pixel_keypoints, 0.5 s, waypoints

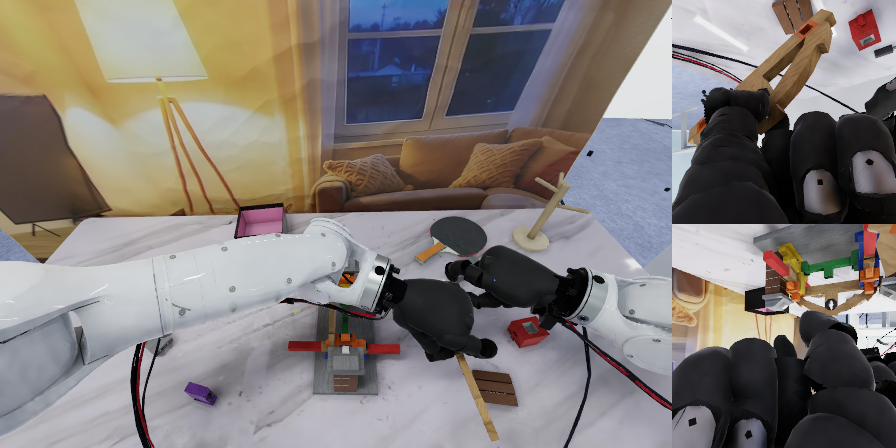R 208 108 494, -61 50 62, 38 86 -33, 17, tips -52 -117 189, -41 -141 197, -50 -116 104, -25 -109 113, -14 -106 107. L 178 186 414, 41 88 24, 91 -37 -20, 9, tips -14 128 204, -5 132 198, -23 116 122, -2 109 119, 11 106 112. Camera 619, -2 -72 -69

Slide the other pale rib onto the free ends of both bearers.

R692549500614577501628612498t500500500i500500500l500500500 L555549633557617730545618718t500500500i500500500l500500500
